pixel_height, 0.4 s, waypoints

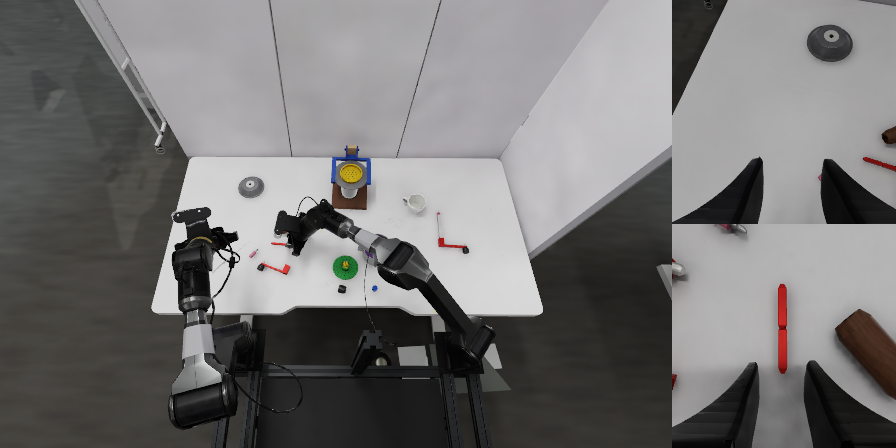R -143 1007 478, -50 87 3, 10 2 99, 25. L -316 797 396, -16 75 64, 97 1 24, 32. Camera 1043, 1 88 47, 100 -1 0

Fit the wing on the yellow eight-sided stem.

R287244015500501500499 L212234246500500501501
